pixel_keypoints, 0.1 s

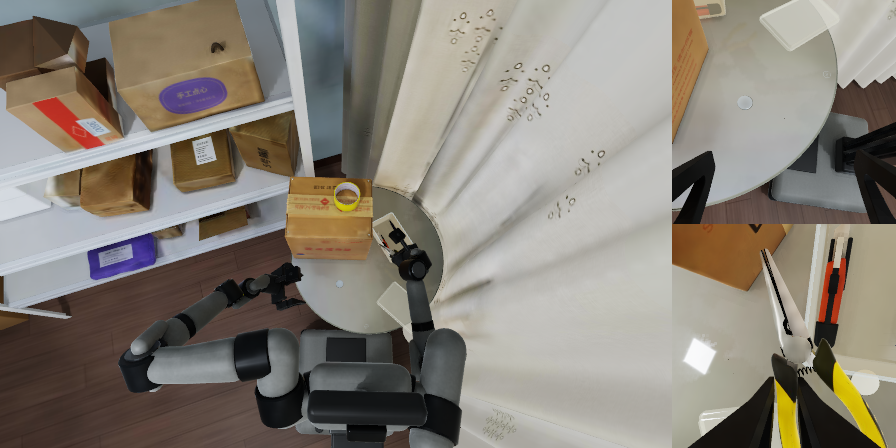R 216 129 1264, -36 14 92, 80 -47 39, 14. L -113 208 1121, 75 24 62, 13 86 -49, 89. Camera 1333, 0 -35 -94

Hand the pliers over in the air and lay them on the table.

R583570490560579487562573485 L431599530468627508465581514
